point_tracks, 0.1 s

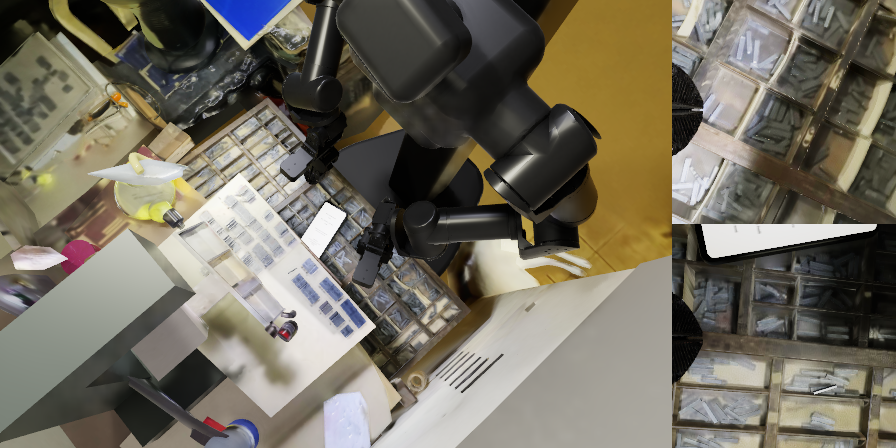R -64 -122 1443, -18 39 90, -73 -67 14, 1. L 83 112 1380, -9 47 88, -93 -35 9, 1. Camera 1176, 1 -22 -98
0: (318.9, 155.8, 1.335)
1: (314.8, 181.1, 1.442)
2: (309.1, 175.9, 1.445)
10: (376.0, 247.4, 1.275)
11: (364.6, 266.1, 1.381)
12: (372.3, 269.1, 1.379)

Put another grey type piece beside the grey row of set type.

0: (318.1, 148.3, 1.294)
1: (312.7, 176.1, 1.398)
2: (307.1, 171.1, 1.401)
10: (376.7, 240.9, 1.239)
11: (363.9, 262.0, 1.343)
12: (371.3, 265.2, 1.341)
